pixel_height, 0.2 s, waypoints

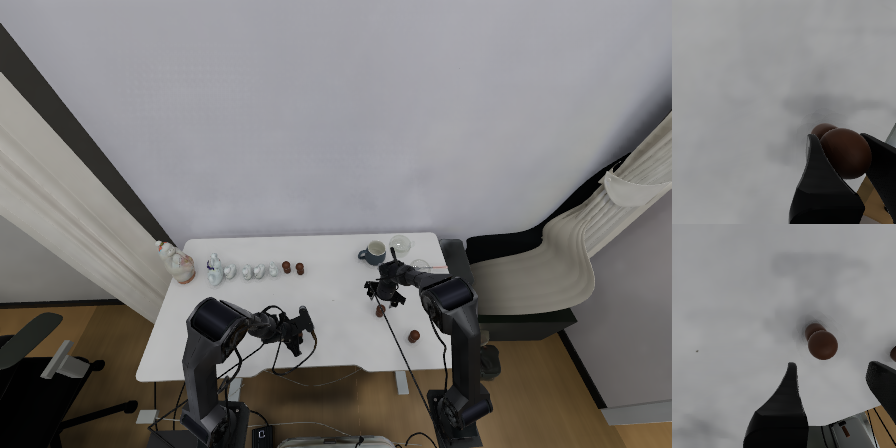R 173 943 405, -1 100 0, 90 1 -44, 61. L -127 975 293, 23 95 21, 45 9 -89, 35. Camera 1057, 0 78 63, 100 -1 0

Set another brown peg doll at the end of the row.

R382301114500500500501 L300324087506501510465
